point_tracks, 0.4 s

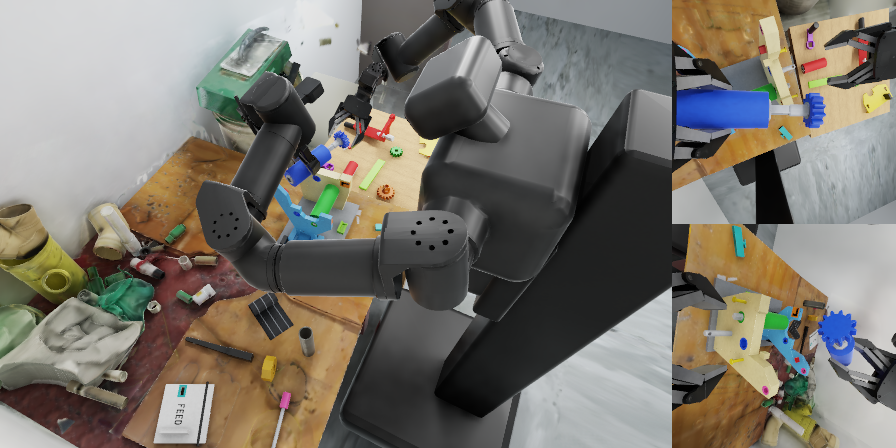R 16 -241 1184, -45 89 -4, -89 -45 -1, 64. L -68 -142 994, 37 47 80, 69 44 -58, 44. Camera 1028, 0 -58 -82
0: (360.2, 102.5, 1.189)
1: (354.8, 146.3, 1.184)
2: (328.4, 133.1, 1.184)
10: (284.3, 132.4, 0.898)
11: (316.6, 169.8, 0.976)
12: (299.3, 160.2, 1.012)

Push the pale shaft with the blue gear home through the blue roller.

0: (360.1, 102.5, 1.189)
1: (354.7, 146.3, 1.184)
2: (328.4, 133.1, 1.184)
10: (287.0, 131.0, 0.941)
11: (312.0, 163.1, 1.033)
12: (306.2, 161.0, 1.044)
